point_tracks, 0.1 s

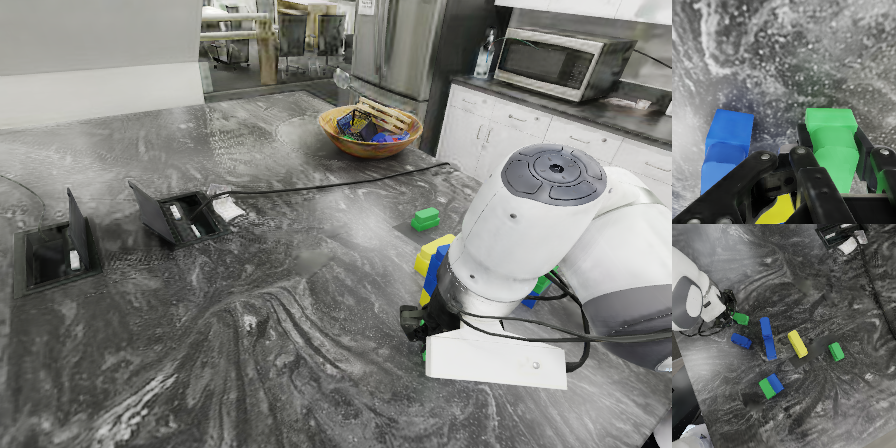R 147 180 541, -6 64 76, -100 -10 1, 31. Camera 497, 5 -82 -57
0: (460.8, 307.2, 0.449)
1: (452.3, 346.8, 0.540)
2: (418.0, 343.3, 0.541)

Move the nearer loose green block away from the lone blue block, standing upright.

0: (467.0, 304.9, 0.443)
1: (448.9, 345.0, 0.534)
2: (435.2, 343.9, 0.534)
